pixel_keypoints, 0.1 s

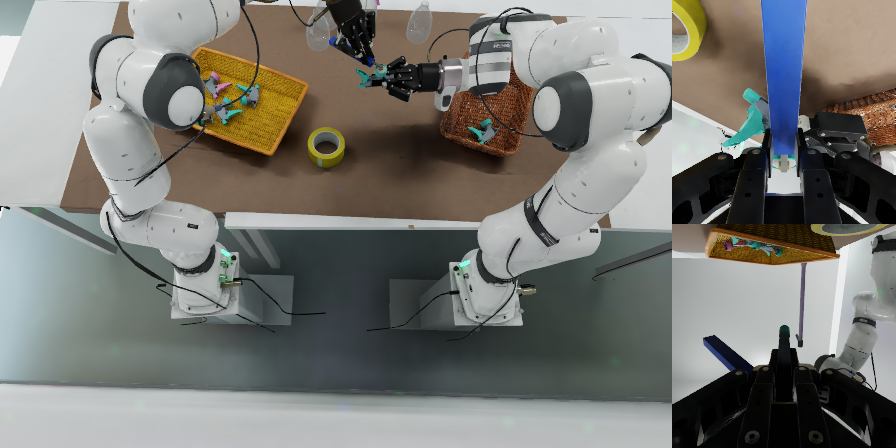R 108 -386 1040, -100 6 -3, 7 94 -33, 15. L 80 -432 1004, 44 60 66, 66 -72 21, 20. Camera 1054, 0 -33 -94

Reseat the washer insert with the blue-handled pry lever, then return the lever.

R584283500539281498540291502 L515185483533249494528256498
